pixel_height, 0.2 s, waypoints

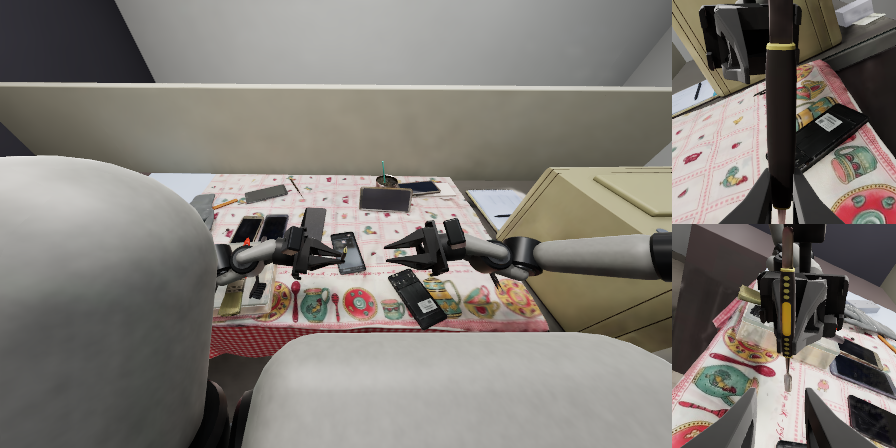R 112 347 268, -99 10 -7, -10 -39 92, 24. L 8 370 273, 99 9 -7, -10 39 -92, 10. Base. Camera 508, 0 70 71, 100 0 0

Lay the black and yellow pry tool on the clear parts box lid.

R398253159504497494501 L333257138503504506490 B500500500
